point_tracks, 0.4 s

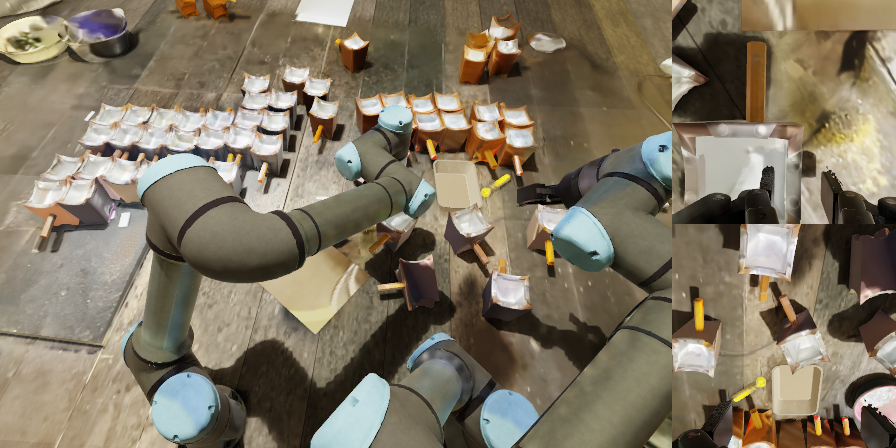R 411 -42 763, 0 11 99, -100 -5 1, 88. L 142 -49 1092, 3 58 81, -74 -53 41, 35. Camera 1009, 1 -55 -83
0: (581.6, 190.8, 0.644)
1: (570.6, 203.9, 0.763)
2: (516.1, 201.2, 0.764)
10: (389.7, 178.0, 0.994)
11: (378.6, 201.7, 1.103)
12: (394.1, 211.8, 1.081)

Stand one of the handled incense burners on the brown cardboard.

10: (389.1, 182.8, 1.010)
11: (379.9, 206.8, 1.116)
12: (391.9, 214.7, 1.098)
